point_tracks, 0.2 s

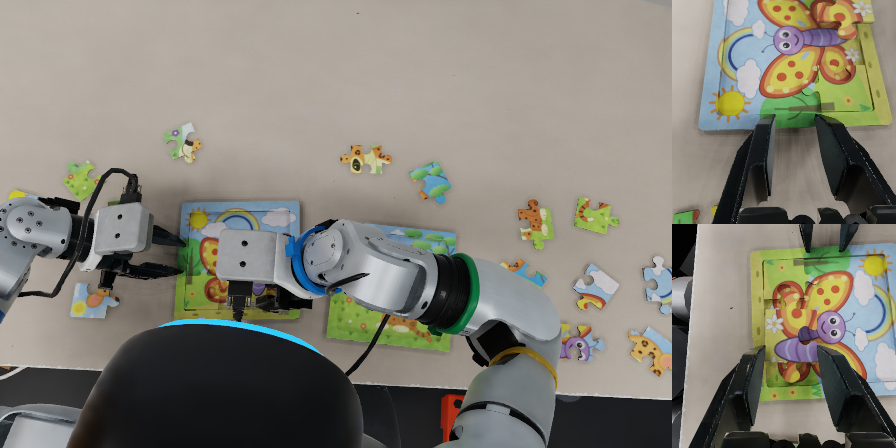R -83 67 643, -58 24 78, 4 -95 32, 39. L -192 39 678, 75 21 63, 0 95 -32, 29. Camera 672, 0 -31 -95
0: (321.5, 263.6, 0.549)
1: (260.3, 309.4, 0.633)
2: (264.4, 258.5, 0.652)
10: (70.5, 237.3, 0.602)
11: (173.3, 277.2, 0.670)
12: (177.0, 237.3, 0.686)

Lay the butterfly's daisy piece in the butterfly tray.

0: (311.0, 266.6, 0.554)
1: (253.0, 310.1, 0.639)
2: (256.1, 263.5, 0.657)
10: (70.8, 241.6, 0.606)
11: (171.9, 282.5, 0.675)
12: (175.4, 242.3, 0.692)
